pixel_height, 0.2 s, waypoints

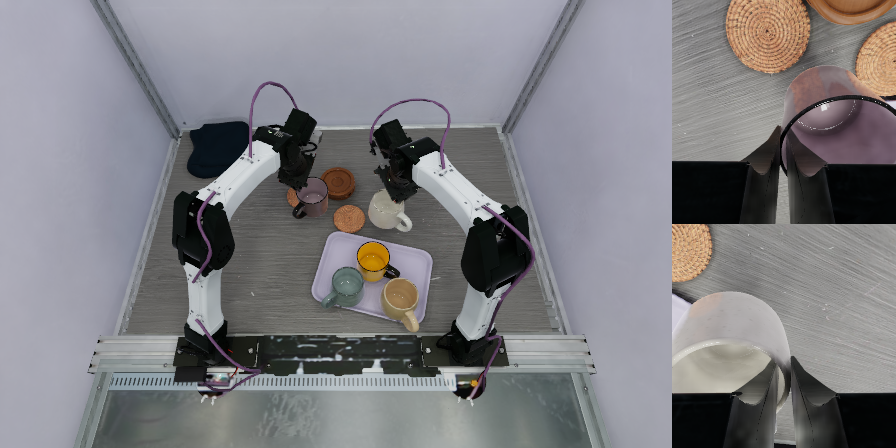R 144 805 532, -1 92 38, 90 -16 40, 8. L -124 818 582, 9 92 39, 94 5 -35, 5. Camera 962, -2 87 49, 100 3 0

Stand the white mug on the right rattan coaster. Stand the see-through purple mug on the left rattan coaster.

R384195149500506498492 L294178138496496498495
